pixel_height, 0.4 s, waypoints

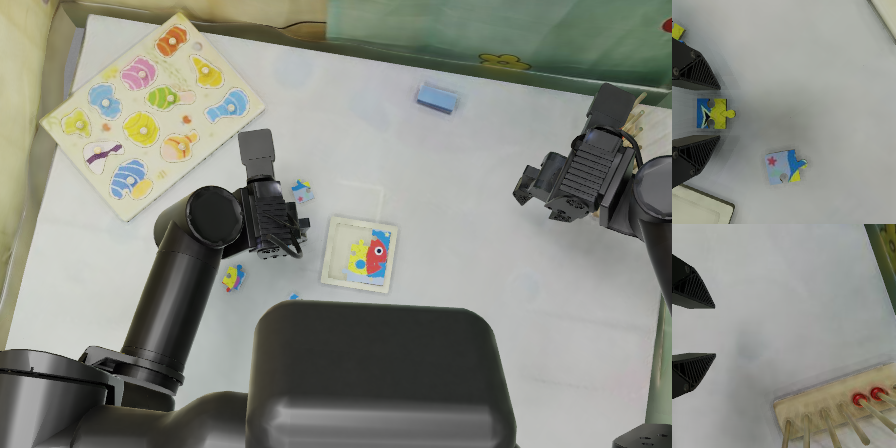R 301 1209 220, 0 100 0, 89 0 -46, 41. L -92 1311 180, 0 100 0, 99 0 16, 42. Camera 1331, 0 99 15, 100 0 0

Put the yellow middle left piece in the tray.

R541203122500500500501 L278239013500500500499
